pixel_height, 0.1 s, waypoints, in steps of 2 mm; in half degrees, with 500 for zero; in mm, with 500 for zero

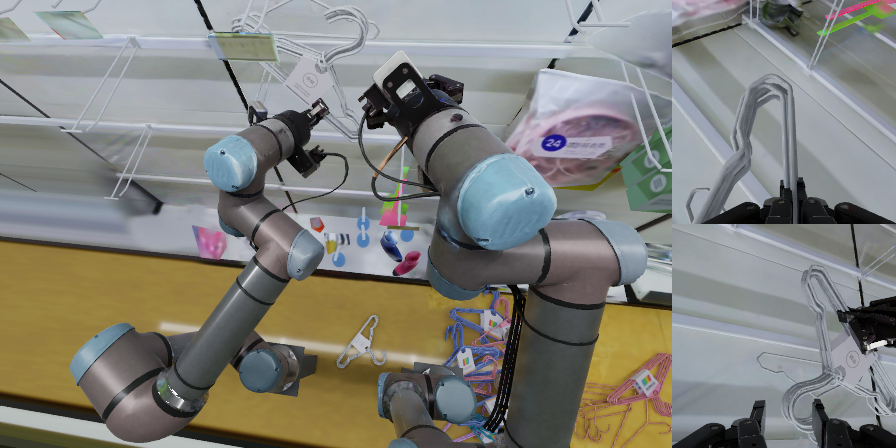R 64 379 391, -22 37 90, -97 3 -25, 41. L -74 552 497, 40 50 77, -71 70 -9, 5. Camera 1883, -7 92 38, 100 8 0

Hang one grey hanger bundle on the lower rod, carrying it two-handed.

R402063787527489512499 L319081691523490479495
